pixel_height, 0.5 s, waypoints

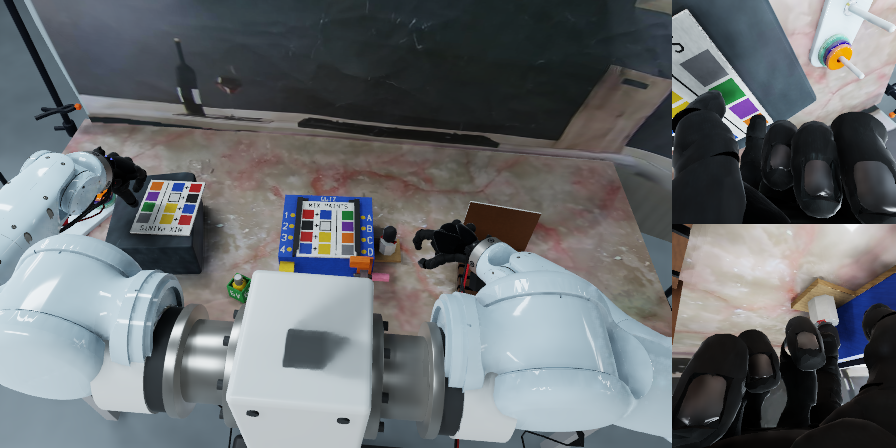R 210 826 596, -65 76 1, 0 1 -100, 27, tips -31 -123 202, -6 -159 189, -7 -127 124, 12 -123 117, 18 -112 91. L -420 755 687, 21 98 4, -19 0 98, 34, tips -12 126 211, 6 157 201, 4 121 123, 13 120 110, 28 119 94. Camera 915, 2 77 64, 100 -3 0

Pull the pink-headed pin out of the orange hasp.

R396268077500501501503t501499500i501501500 L133197160500500500502t501501500i500500500
